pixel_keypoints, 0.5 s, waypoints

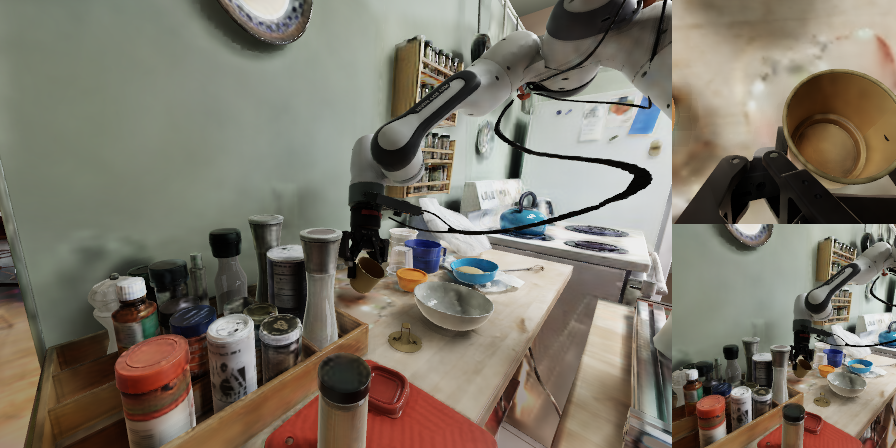R 63 122 599, -6 97 -21, -82 -17 -55, 65. Camera 293, 1 -98 -20

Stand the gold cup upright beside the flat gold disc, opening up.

R527529504549598401529601462
